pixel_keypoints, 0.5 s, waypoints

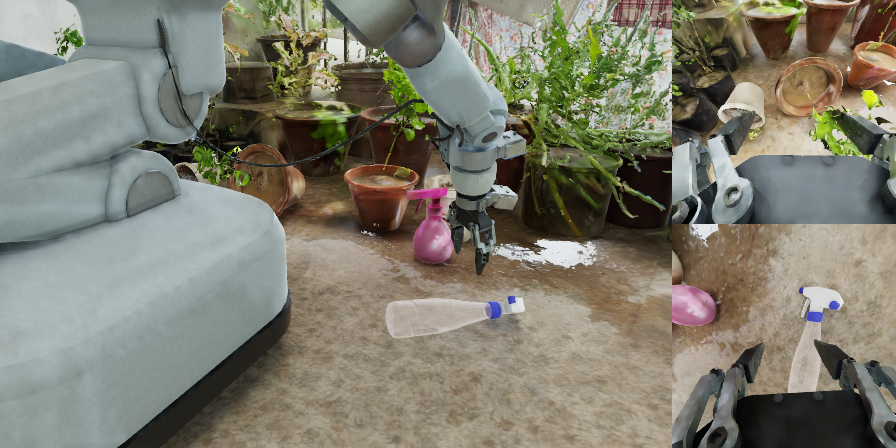R 247 68 1053, 8 83 55, 36 49 -80, 72. L -350 -200 1404, 49 28 82, 80 23 -56, 101. Camera 588, 0 -92 -39

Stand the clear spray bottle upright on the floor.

R648477495629546489655586478
